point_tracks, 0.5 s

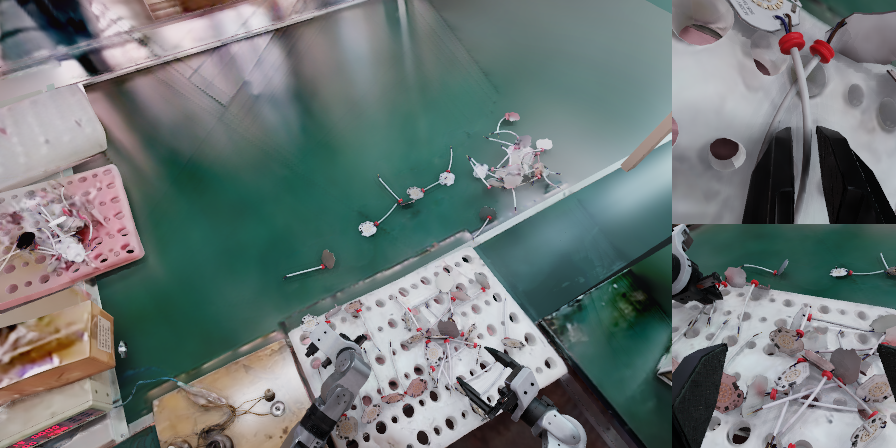R 274 280 741, -63 -47 61, 75 -56 35, 82. L 6 272 900, -15 -7 99, 66 -75 5, 13. Camera 953, 0 -54 -84
0: (533.4, 414.0, 0.667)
1: (458.5, 384.6, 0.723)
2: (490.9, 348.8, 0.759)
10: (347.6, 358.9, 0.782)
11: (343.2, 332.5, 0.901)
12: (334.2, 342.9, 0.899)

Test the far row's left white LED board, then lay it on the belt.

0: (533.4, 414.0, 0.667)
1: (458.6, 384.6, 0.723)
2: (491.0, 348.8, 0.758)
10: (347.9, 358.8, 0.781)
11: (341.7, 334.3, 0.900)
12: (336.2, 340.7, 0.899)
